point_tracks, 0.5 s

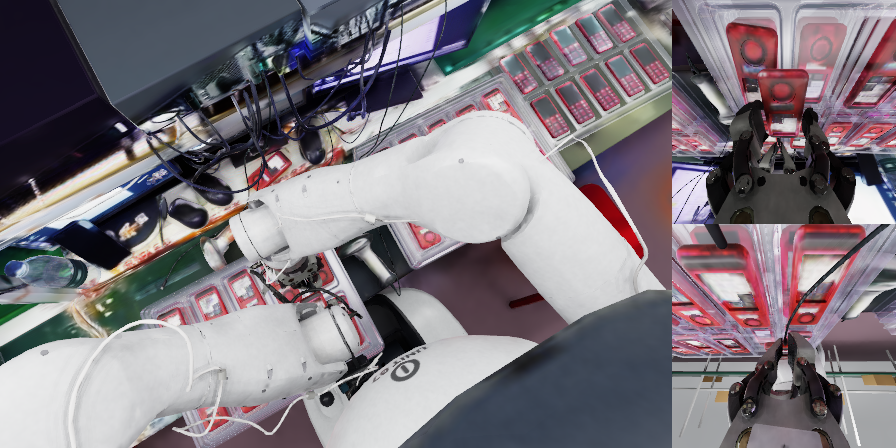R -58 122 787, 16 48 87, 88 -47 10, 7. L -29 197 776, -2 13 99, -88 47 -8, 49. Camera 849, 0 -19 -98
0: (292.7, 260.4, 0.683)
1: (302.1, 286.3, 0.786)
2: (313.4, 280.1, 0.788)
10: (320.2, 329.0, 0.657)
11: (306.6, 328.8, 0.773)
12: (336.4, 312.3, 0.779)

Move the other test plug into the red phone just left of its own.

0: (295.7, 266.9, 0.681)
1: (306.3, 291.8, 0.784)
2: (314.8, 287.1, 0.786)
10: (319.7, 328.9, 0.657)
11: (315.1, 323.5, 0.775)
12: (326.9, 317.1, 0.777)
